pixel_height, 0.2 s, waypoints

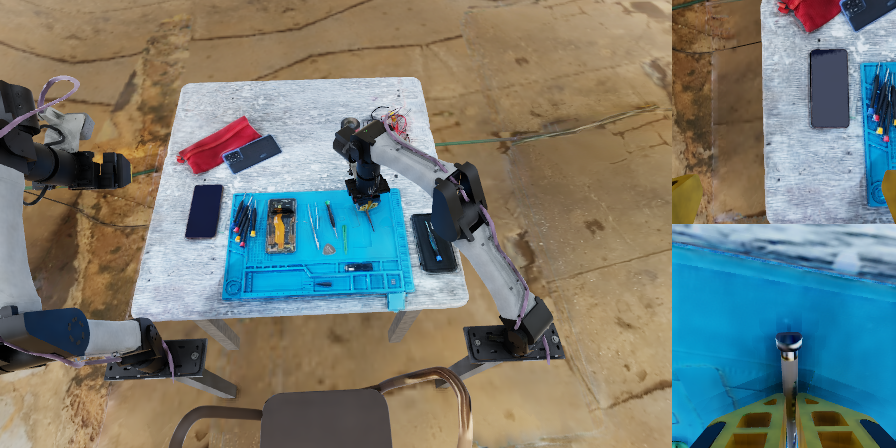R 83 859 545, 2 99 -10, 97 0 25, 4. L -445 566 425, 0 87 49, 100 -2 4, 94. Camera 876, 0 87 49, 100 0 0

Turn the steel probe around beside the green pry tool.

R366200052507479502496 L096176311
